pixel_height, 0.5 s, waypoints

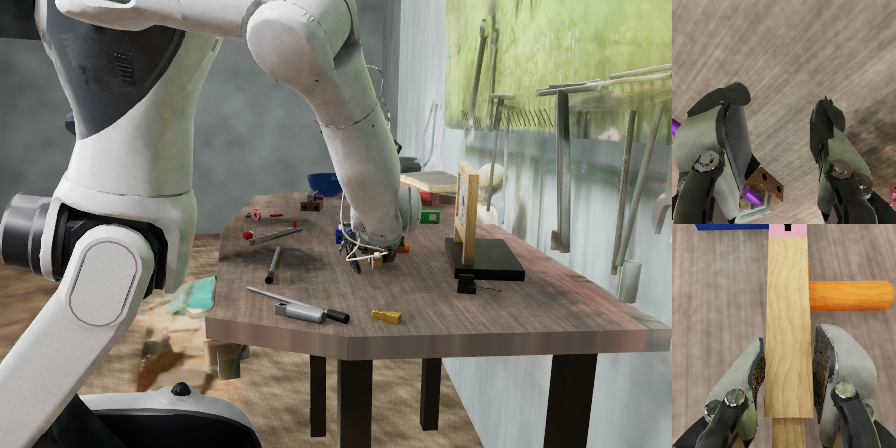R 78 313 1076, 1 50 87, 100 0 -1, 28. L 45 252 1387, 11 99 -5, -66 4 -75, 33. Camera 336, 0 24 97, 100 0 0

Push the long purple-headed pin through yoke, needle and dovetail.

R376249024500500500472 L356192053493427492507
